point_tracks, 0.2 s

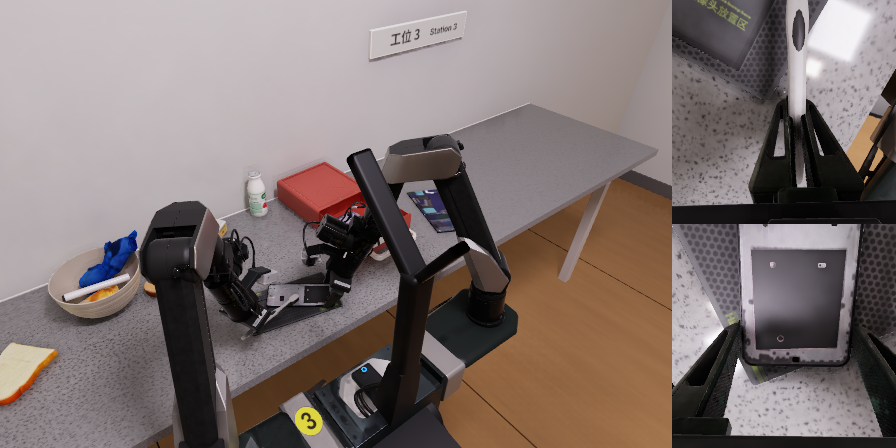R -21 163 1083, -44 72 54, -2 -60 80, 74. L -169 226 968, 25 66 71, 83 23 -51, 10. Camera 800, 0 -80 -60
0: (350.1, 257.7, 1.019)
1: (327.2, 306.1, 1.046)
2: (327.2, 278.0, 1.120)
10: (234.5, 298.7, 0.883)
11: (262.8, 331.3, 0.960)
12: (252.6, 326.5, 0.975)

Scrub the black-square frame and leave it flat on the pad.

0: (350.1, 257.6, 1.019)
1: (327.2, 304.5, 1.049)
2: (327.2, 279.3, 1.116)
10: (229.2, 289.9, 0.899)
11: (255.3, 322.6, 0.978)
12: (248.6, 319.6, 0.988)
